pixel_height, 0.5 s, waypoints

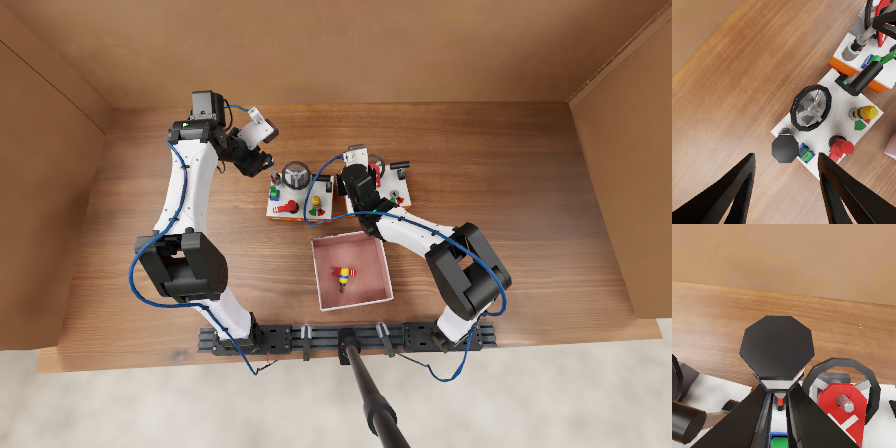R 42 766 421, -15 47 87, 99 0 17, 11. L -186 701 409, 38 86 34, 66 1 -75, 52. Camera 899, 0 95 31, 100 0 0

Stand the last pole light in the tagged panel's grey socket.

R351169117496499499489 L263158195499500500501
